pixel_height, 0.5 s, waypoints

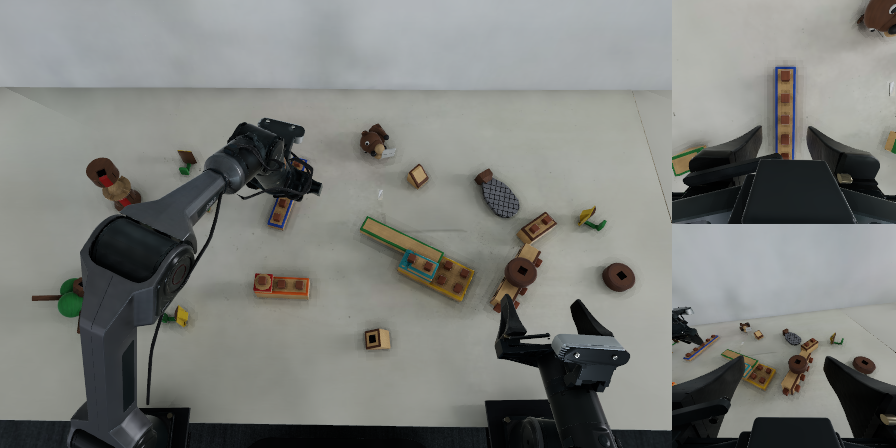R 296 671 174, 0 29 96, 99 13 -4, 99. L -103 795 439, 6 97 23, 96 1 -29, 56. Camera 849, 0 91 42, 100 0 0

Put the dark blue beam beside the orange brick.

L288191018501499498499
